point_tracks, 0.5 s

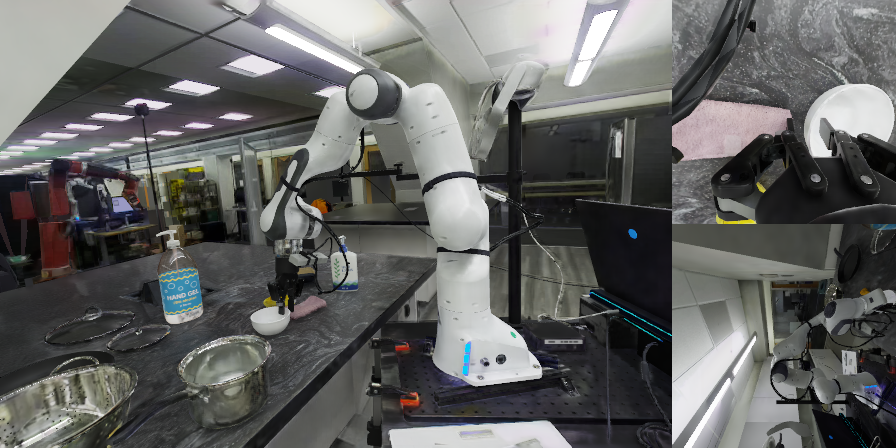R -153 262 1009, -2 100 -1, -61 -2 -79, 37. Camera 443, -8 -99 -15
0: (287.0, 270.3, 1.010)
1: (292.9, 307.6, 1.031)
2: (279.4, 311.1, 0.987)

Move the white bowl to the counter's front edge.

0: (285.4, 270.8, 1.013)
1: (290.0, 308.1, 1.034)
2: (277.5, 311.2, 0.992)
